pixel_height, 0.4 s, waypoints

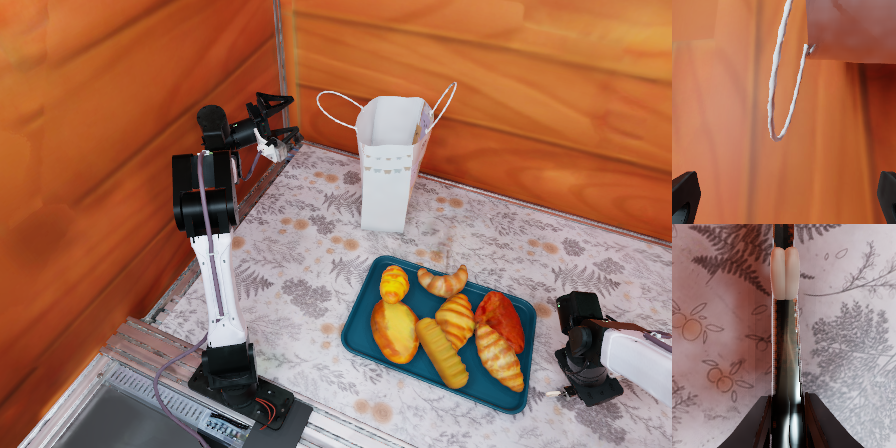R 492 812 317, 45 89 7, 22 -4 -97, 17. L -95 574 841, 90 -11 42, 7 99 12, 86. Camera 849, 1 75 66, 100 -1 0

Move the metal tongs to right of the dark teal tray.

R592379051503500499483 L289111294502499500501
